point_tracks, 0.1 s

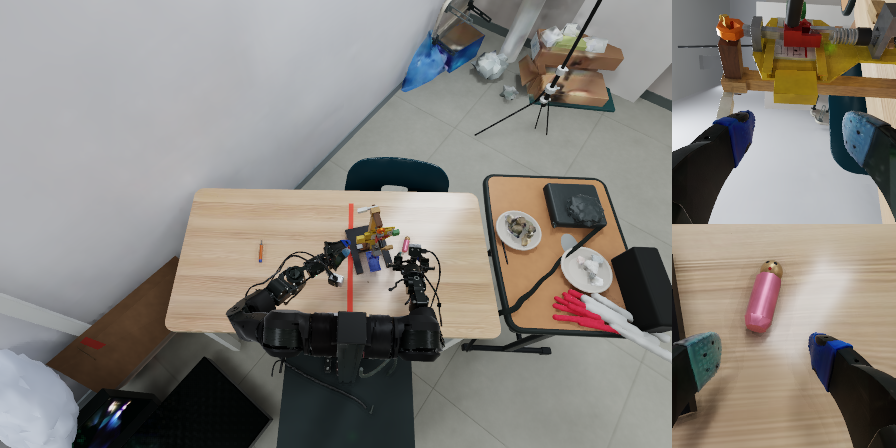R 274 114 1385, 7 -46 88, 100 7 -4, 55. L 41 74 1201, 85 -47 24, 2 49 87, 57. Camera 1328, 0 -46 -89
0: (412.2, 272.7, 1.280)
1: (398.8, 253.4, 1.387)
2: (418.7, 255.0, 1.384)
10: (317.1, 265.0, 1.172)
11: (348.4, 251.6, 1.235)
12: (348.6, 241.4, 1.168)

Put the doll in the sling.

0: (411.6, 272.5, 1.280)
1: (397.5, 253.5, 1.387)
2: (417.6, 254.6, 1.385)
10: (317.0, 265.0, 1.172)
11: (348.4, 251.6, 1.235)
12: (348.6, 241.4, 1.168)
